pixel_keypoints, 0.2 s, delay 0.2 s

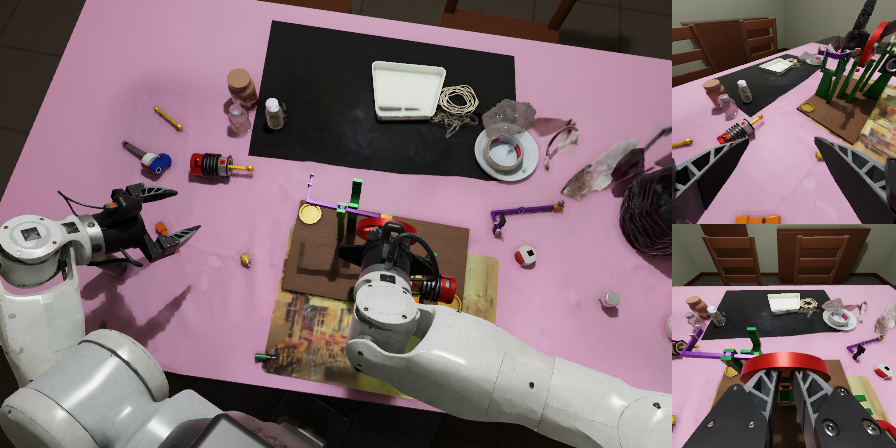R 88 15 782, 13 -50 86, 98 18 -4, 9. L -289 -21 848, 67 -26 70, 57 78 -25, 80. Camera 960, 0 -33 -95

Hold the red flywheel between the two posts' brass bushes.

R547575514545513512555516512
